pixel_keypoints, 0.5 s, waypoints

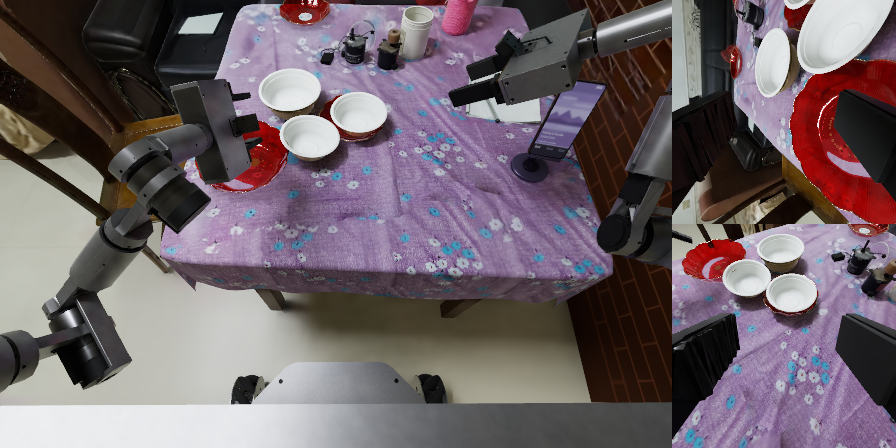R 231 -246 562, -64 -2 77, 53 -74 42, 72. L -167 -197 604, 16 -44 88, 17 89 41, 72. Base. Head 0 62. Camera 602, -1 -47 -88

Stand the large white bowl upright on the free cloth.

R708254500622312502640272498 L381362500419381500405306500 B525497502
